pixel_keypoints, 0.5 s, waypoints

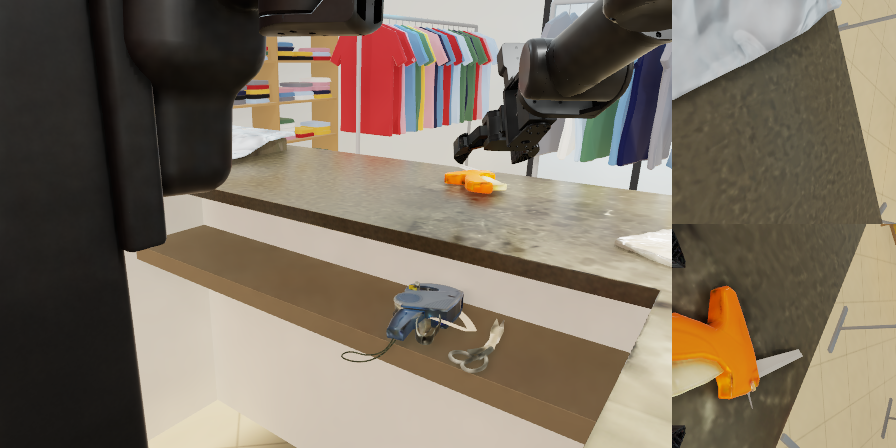R 286 -126 1005, -1 23 97, 100 0 1, 91. L -382 -273 1149, 70 44 56, 49 28 -83, 105. Camera 554, 0 -96 -30

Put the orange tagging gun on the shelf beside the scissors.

R662386571615418563673418563
